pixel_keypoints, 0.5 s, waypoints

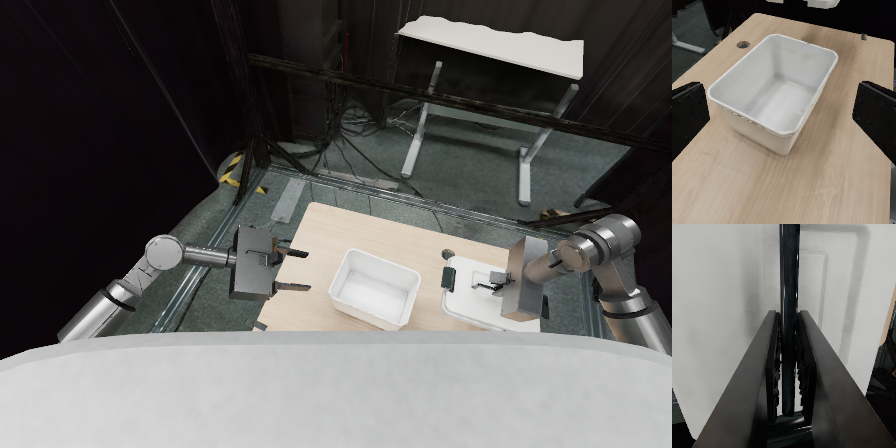R 410 169 805, 7 39 92, 32 -88 35, 7. L -81 117 801, 86 21 47, 11 82 -56, 83. Base. Camera 999, 0 -56 -83

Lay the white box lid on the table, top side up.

R681589521659609519659598516 L423564518470600520468549513 B500500500
